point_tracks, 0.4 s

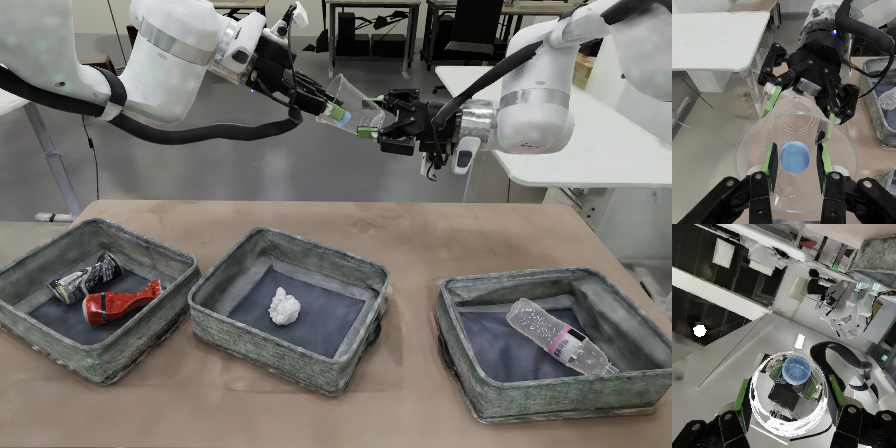R 51 -197 742, -98 -11 17, -18 87 -47, 67. L 1 -208 727, 87 36 35, 8 58 -81, 39. Camera 553, 1 -81 -59
0: (429.7, 121.7, 0.722)
1: (366.9, 100.2, 0.762)
2: (360.1, 135.3, 0.721)
10: (275.9, 77.3, 0.686)
11: (338.1, 115.3, 0.703)
12: (335.4, 103.8, 0.751)

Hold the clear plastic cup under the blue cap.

0: (429.7, 121.6, 0.722)
1: (365.4, 107.9, 0.753)
2: (361.7, 127.0, 0.731)
10: (275.9, 77.2, 0.686)
11: (338.2, 115.1, 0.703)
12: (335.5, 103.6, 0.751)
